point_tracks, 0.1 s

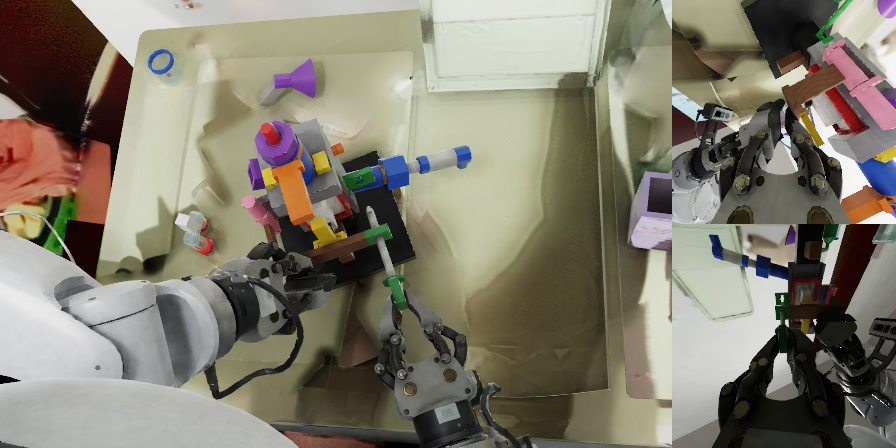R 65 77 733, -29 -88 37, -93 35 9, 10. L -24 48 756, 59 -20 78, -23 -97 -8, 0. Camera 847, -23 -33 -92
0: (442.7, 418.1, 0.689)
1: (415.0, 295.7, 0.732)
2: (386.8, 305.9, 0.735)
10: (231.3, 304.4, 0.662)
11: (310.8, 261.5, 0.755)
12: (315.3, 280.2, 0.757)

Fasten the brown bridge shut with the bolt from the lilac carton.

0: (440.9, 409.4, 0.690)
1: (407.9, 289.6, 0.734)
2: (389.2, 296.5, 0.736)
10: (231.3, 304.7, 0.662)
11: (310.9, 261.7, 0.755)
12: (315.3, 280.4, 0.757)
